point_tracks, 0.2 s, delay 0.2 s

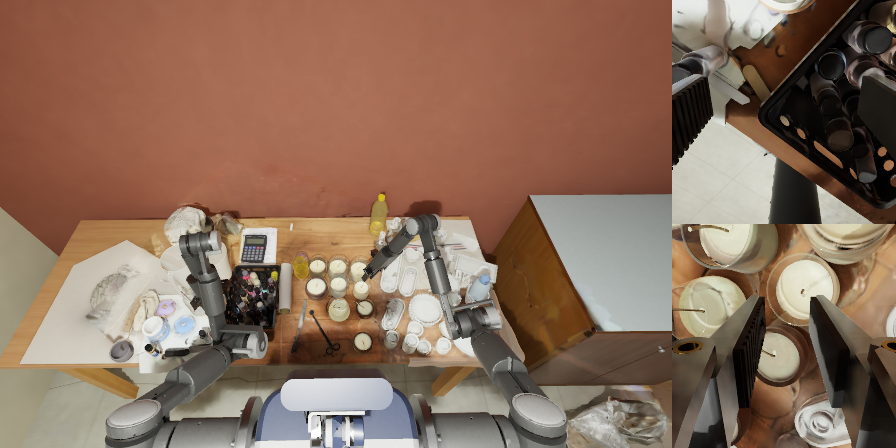R 122 200 1279, -35 58 74, 80 -22 55, 25. L -416 283 1184, 1 68 74, 75 -49 44, 74. Camera 1277, 0 -62 -79
0: (382.4, 261.0, 1.191)
1: (363.6, 278.4, 1.267)
2: (372.5, 274.9, 1.292)
10: (207.7, 286.2, 1.096)
11: (229.3, 296.9, 1.205)
12: (205.2, 312.8, 1.164)

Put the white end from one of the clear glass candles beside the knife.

0: (381.8, 263.0, 1.208)
1: (363.4, 280.0, 1.285)
2: (372.4, 276.2, 1.310)
10: (207.5, 285.7, 1.096)
11: (229.0, 296.3, 1.206)
12: (204.9, 312.2, 1.164)
